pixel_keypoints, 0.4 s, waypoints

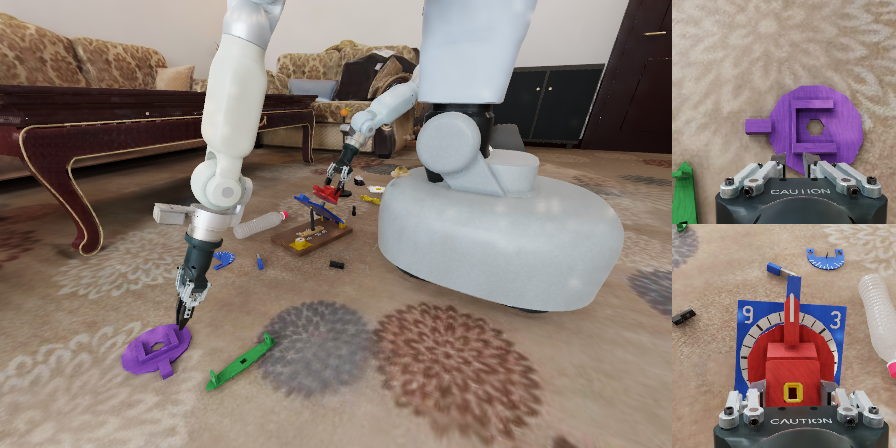R -22 -124 1059, -43 90 -10, -75 -30 59, 52. L -318 202 570, -32 94 11, -66 -30 69, 19. Camera 474, 0 -91 -41

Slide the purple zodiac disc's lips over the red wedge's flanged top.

R507414499496457511491454488 L361566501344640497349654504
